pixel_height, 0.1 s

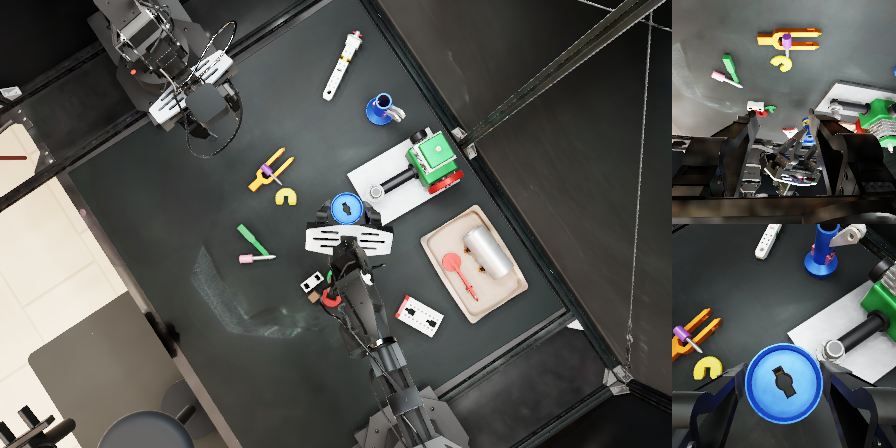R 18 935 68, -1 81 59, 100 6 -6, 60. L -193 853 201, 38 81 -44, 73 3 68, 44. Camera 1059, 0 100 4, 100 0 0

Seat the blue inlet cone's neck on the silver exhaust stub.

R352205133503494493458 L225125205500500500501
